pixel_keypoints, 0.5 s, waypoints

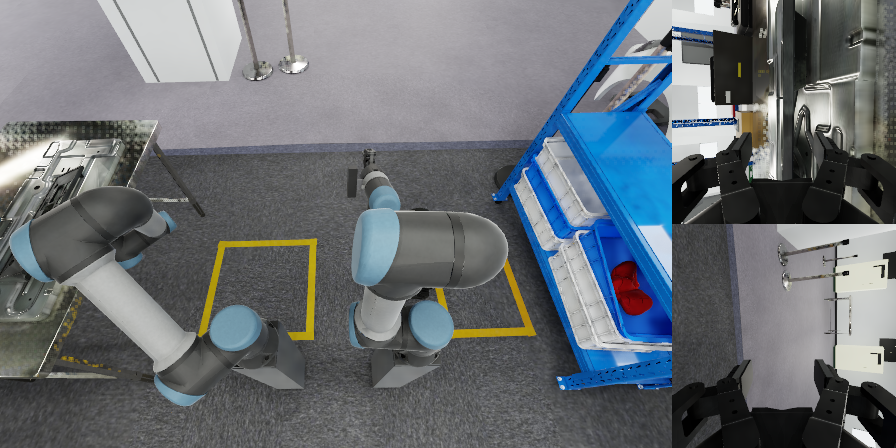R 97 -202 1013, -10 -54 84, 1 -84 -54, 55. L -966 40 1052, -91 10 41, 41 47 78, 55. Camera 1030, -2 -53 -85

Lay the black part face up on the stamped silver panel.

done
